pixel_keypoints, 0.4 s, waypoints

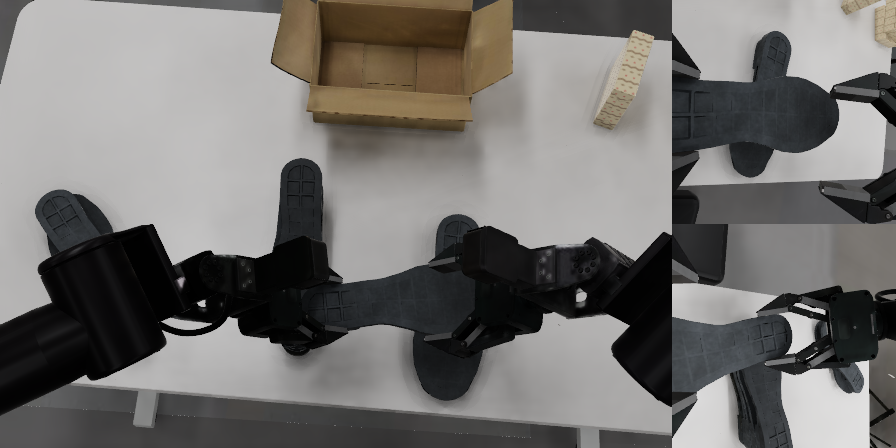R 111 89 932, -70 19 69, 10 -93 36, 79. L -5 97 980, 70 18 69, 10 93 -35, 55. Camera 1094, 0 -36 -93

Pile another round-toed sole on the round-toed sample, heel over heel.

R690597500596688499601554500 L435587502512652502514594492
